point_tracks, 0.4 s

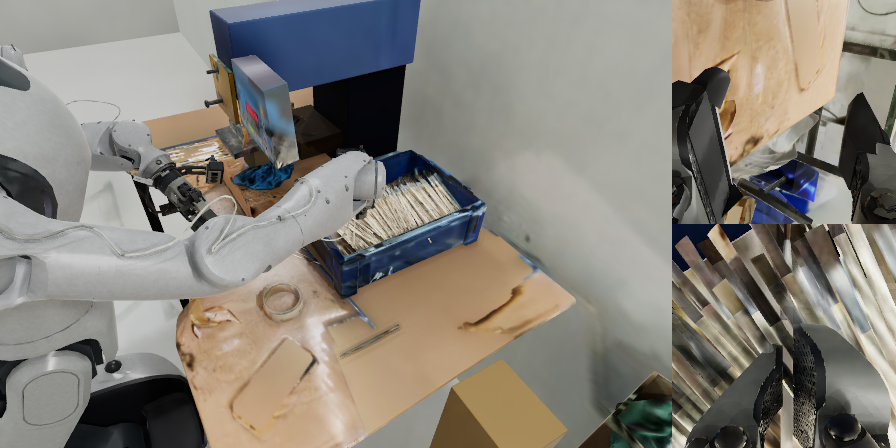R 47 -38 1036, 3 18 98, 100 3 -3, 3. L -275 -4 919, 72 69 -5, 34 -41 -85, 41. Camera 751, 0 -75 -66
0: (355.9, 196.5, 0.918)
1: (350.3, 208.4, 1.036)
2: (359.8, 208.6, 1.035)
10: (172.7, 184.6, 0.926)
11: (212.0, 216.1, 0.893)
12: (209.7, 227.8, 0.945)

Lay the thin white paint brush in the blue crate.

0: (355.9, 196.4, 0.918)
1: (345.5, 208.4, 1.037)
2: (364.0, 208.9, 1.036)
10: (172.7, 184.6, 0.926)
11: (212.1, 216.0, 0.893)
12: (209.7, 227.9, 0.946)
